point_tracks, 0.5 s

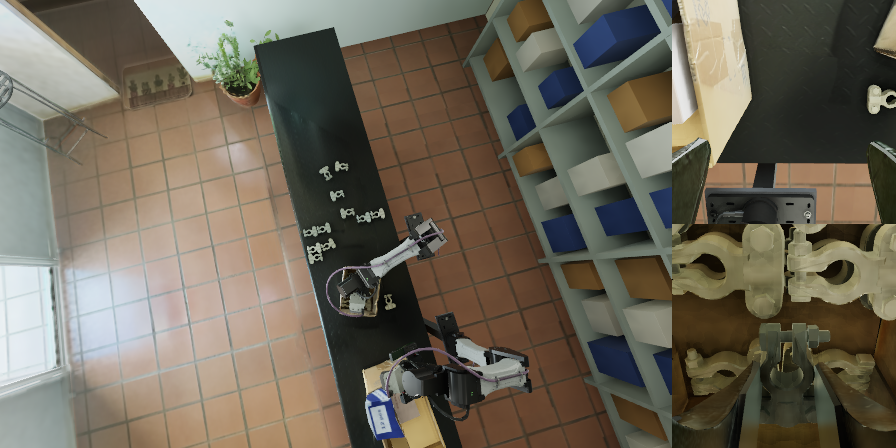R 95 253 1249, -4 51 86, -99 -10 1, 28. L 214 452 936, -50 29 82, -24 -95 19, 87. Camera 1331, 0 -18 -98
0: (361.4, 273.0, 1.146)
1: (363.8, 283.8, 1.249)
2: (352.6, 282.6, 1.249)
10: (431.4, 369.4, 0.838)
11: (398.0, 347.8, 0.946)
12: (407.5, 382.6, 0.926)

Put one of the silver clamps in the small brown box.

0: (361.8, 272.2, 1.158)
1: (366.0, 282.6, 1.262)
2: (351.8, 281.0, 1.264)
